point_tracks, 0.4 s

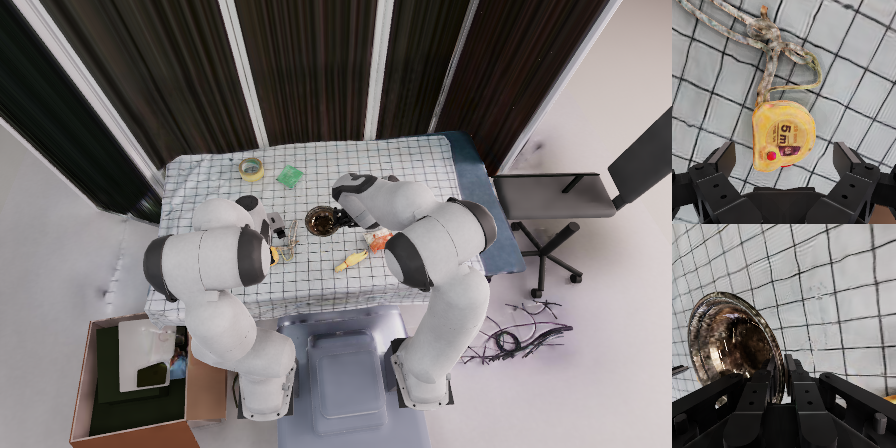R 9 0 1304, -52 36 78, 84 37 39, 7. L -256 104 1307, 1 50 87, 45 77 -45, 85. Camera 1250, -1 -50 -87
0: (356.9, 211.5, 1.210)
1: (335.3, 222.8, 1.298)
2: (341.5, 225.5, 1.309)
10: (260.2, 236.9, 1.203)
11: (271.7, 263.9, 1.283)
12: (261.3, 241.0, 1.330)

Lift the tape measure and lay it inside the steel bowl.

0: (356.9, 211.5, 1.211)
1: (336.1, 223.1, 1.300)
2: (340.7, 225.2, 1.308)
10: (261.0, 238.7, 1.213)
11: (272.5, 265.3, 1.293)
12: (262.0, 242.4, 1.340)
